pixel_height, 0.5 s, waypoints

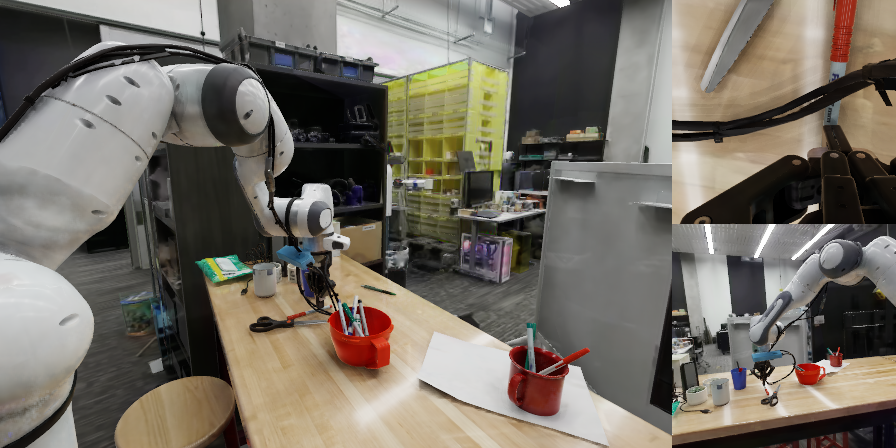R -51 410 871, 0 100 -2, -59 1 81, 0. Camera 432, 0 20 98, 100 1 0

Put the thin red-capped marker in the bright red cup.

R320304024500500500527
